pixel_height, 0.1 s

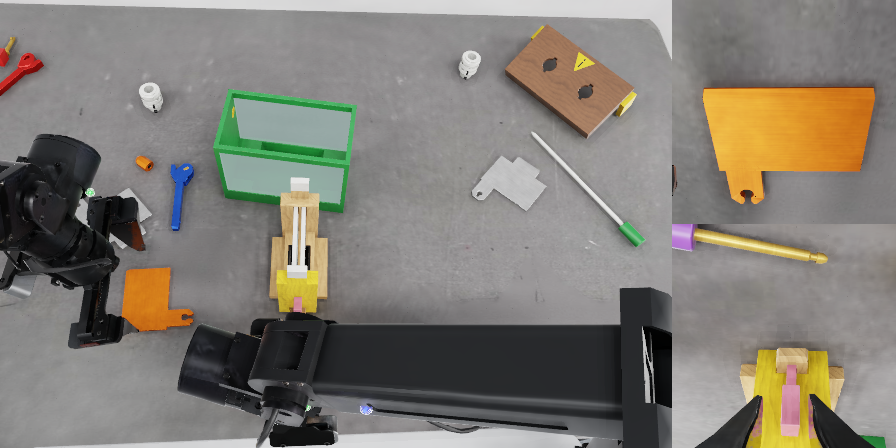R -9 634 189, 3 85 52, -100 4 0, 19. L -215 660 250, 26 96 2, -6 -1 100, 107. Camera 704, 5 89 46, 100 -5 0

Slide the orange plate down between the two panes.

R299331070500500500500 L141291028500499500501
